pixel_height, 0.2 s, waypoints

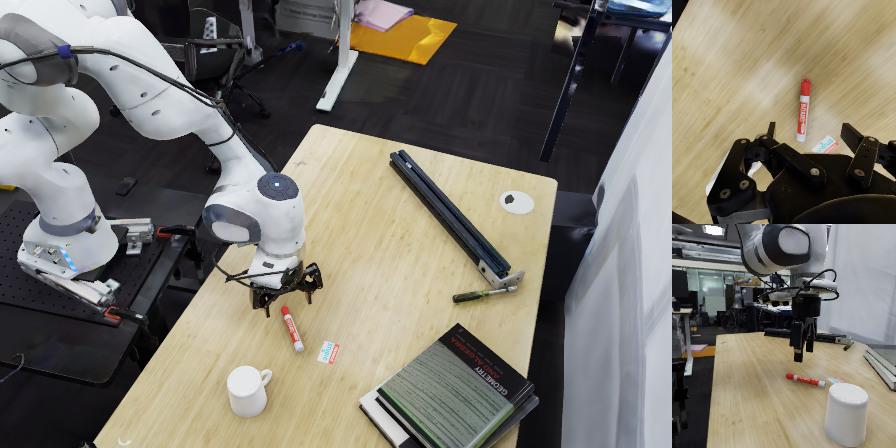R -104 979 714, -1 100 0, 93 1 38, 88. Camera 1061, 0 71 70, 100 0 0

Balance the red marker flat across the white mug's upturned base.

R290310078501500500499
